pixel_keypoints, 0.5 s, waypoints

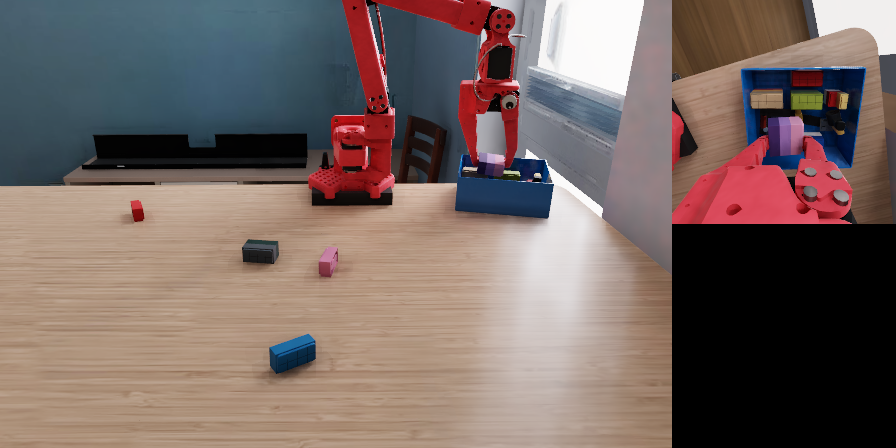R 186 -82 657, 2 92 38, 96 8 -25, 29. Camera 238, 0 -92 -38

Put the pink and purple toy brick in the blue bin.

R662274513634423511669426514
